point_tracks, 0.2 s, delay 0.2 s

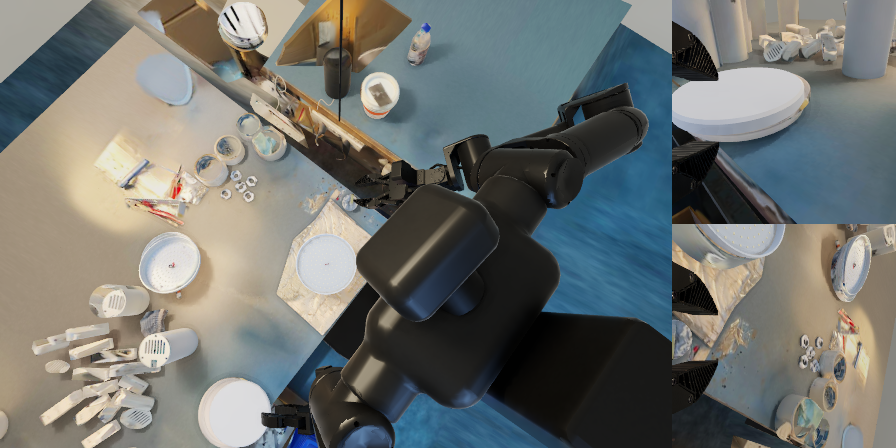R 67 -88 1042, -82 7 57, 5 -98 20, 41. L -178 525 999, -88 16 44, 47 14 87, 55. Camera 1140, 0 -20 -98
0: (397.4, 187.9, 0.974)
1: (358.8, 203.5, 1.036)
2: (359.6, 183.1, 1.048)
10: (308.4, 417.7, 0.946)
11: (279.7, 410.3, 1.032)
12: (262.8, 418.9, 0.967)

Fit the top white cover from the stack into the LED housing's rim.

0: (397.4, 187.8, 0.973)
1: (358.8, 203.6, 1.036)
2: (359.6, 182.9, 1.048)
10: (308.4, 415.9, 0.956)
11: (279.9, 408.6, 1.042)
12: (263.0, 417.2, 0.975)
